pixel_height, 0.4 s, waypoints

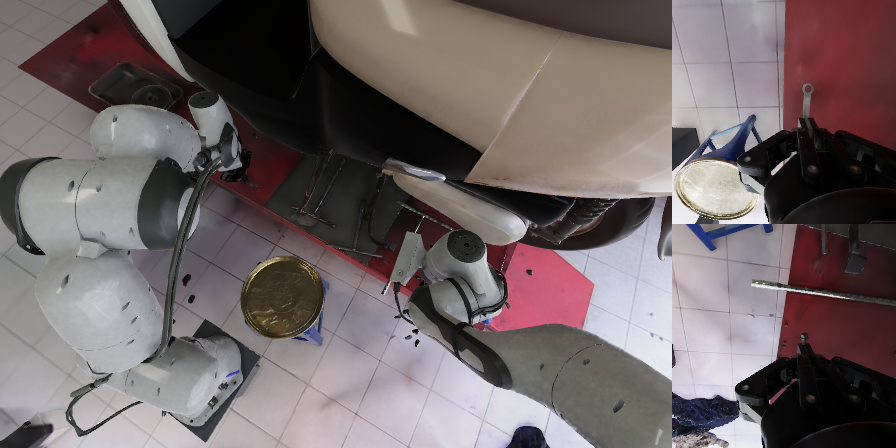R 255 898 212, 4 100 5, 39 -6 92, 4. L -310 899 552, 0 100 -1, 51 1 86, 9. Camera 1296, 0 92 39, 100 0 0

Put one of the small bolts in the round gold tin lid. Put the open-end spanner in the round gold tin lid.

R424278398500500500496 L249218380491500506491
